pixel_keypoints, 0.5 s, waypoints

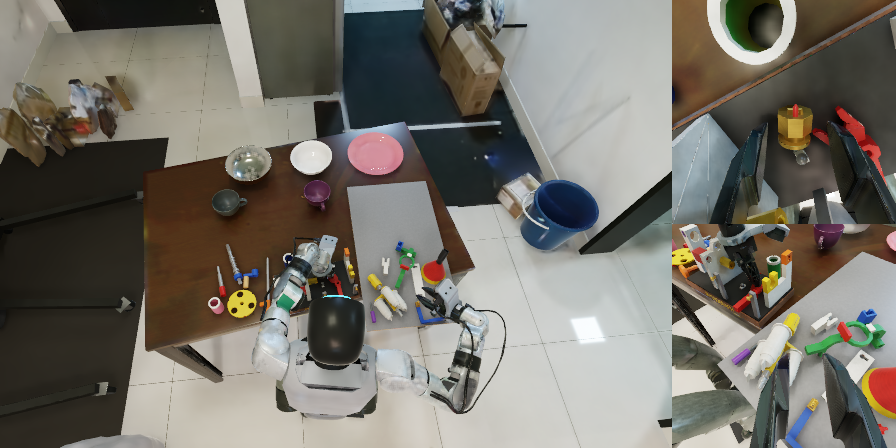R 247 199 1120, -69 -35 64, 68 -62 39, 25. L -41 166 1295, 5 37 93, 97 21 -14, 44. Camera 1235, 0 -51 -86

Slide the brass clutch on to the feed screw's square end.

R623634500582609502589597499 L484560501492577503482574499
